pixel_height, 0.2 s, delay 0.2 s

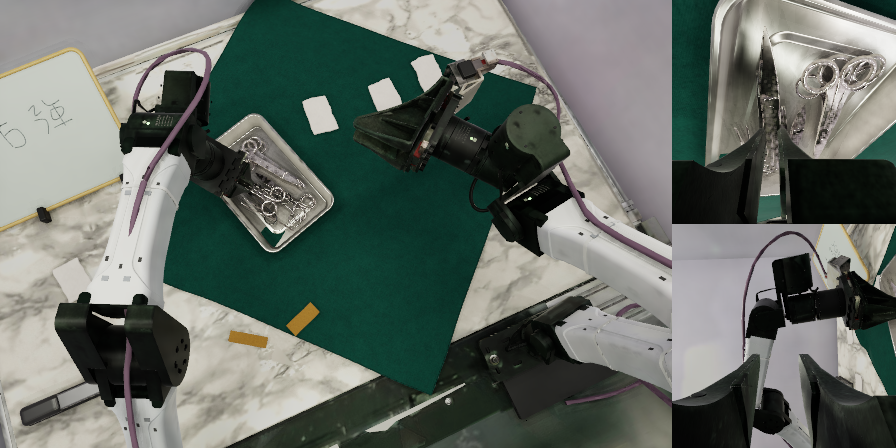R 40 525 249, -87 2 48, 1 100 -1, 34. L -163 736 243, 7 98 16, 51 -18 84, 13. Camera 774, 0 97 22, 100 0 0

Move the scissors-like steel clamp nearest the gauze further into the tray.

R367127249500500500501 L242181043501500500487
